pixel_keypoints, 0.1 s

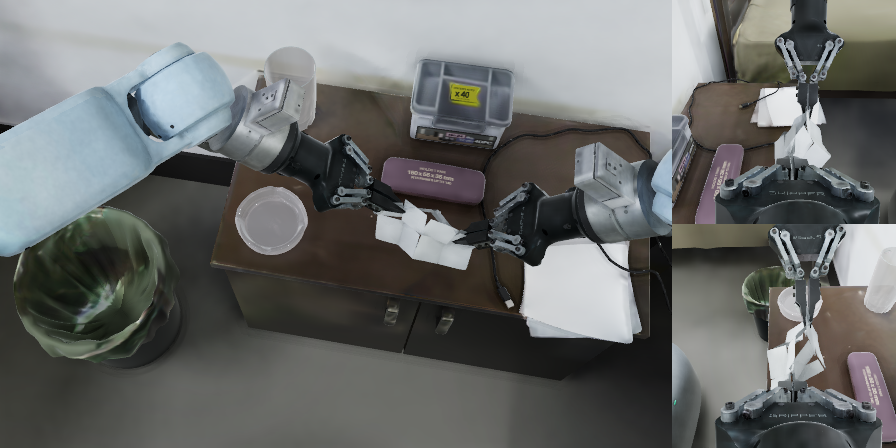R 148 19 878, -65 18 73, 19 -90 40, 3. L 77 -20 881, 78 37 51, -18 91 -38, 5. Camera 1384, 0 -40 -92

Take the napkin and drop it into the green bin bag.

R707496500621533501623513499 L486415500561486501564464499
